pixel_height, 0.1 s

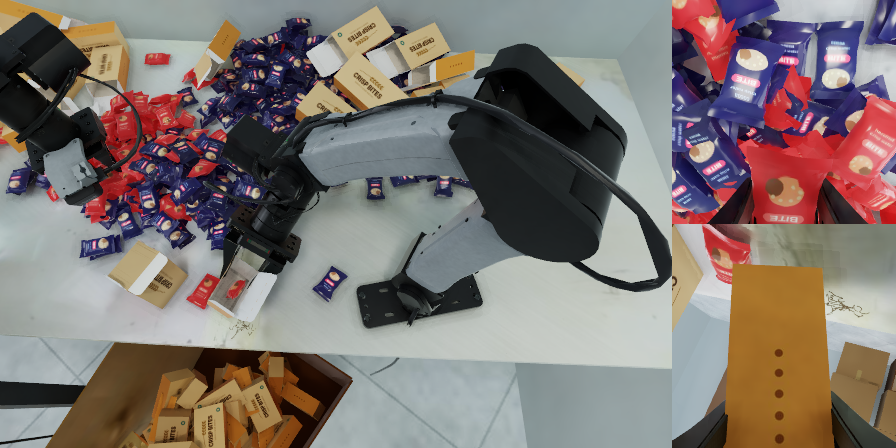R -139 510 159, -54 60 -59, 84 38 -38, 40. L -374 497 336, 13 99 4, -84 14 -52, 30. Camera 599, 0 90 43, 100 0 0

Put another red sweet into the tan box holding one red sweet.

R240280090492496501498 L110176129488486488493
